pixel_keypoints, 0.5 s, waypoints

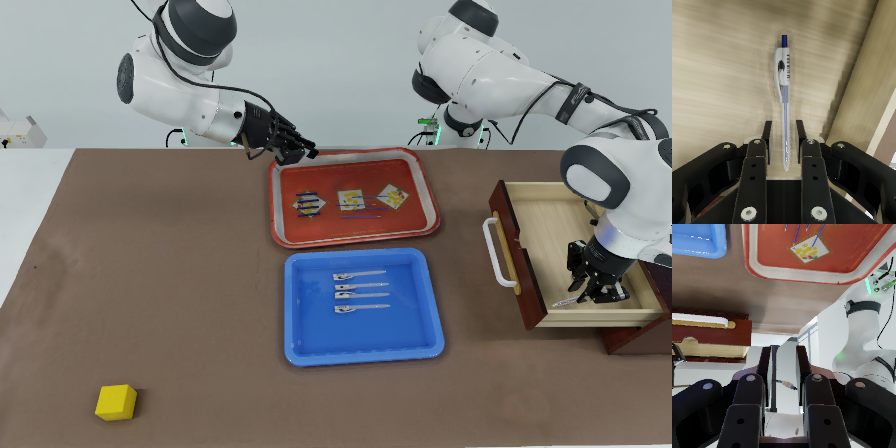R -52 -148 825, 74 19 64, -28 -78 56, 20. L 477 134 820, 2 66 75, 26 72 -64, 24. Camera 875, 2 -59 -81

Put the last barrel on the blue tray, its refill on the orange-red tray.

R422358500476397502472380498 L769552511748623507732592511
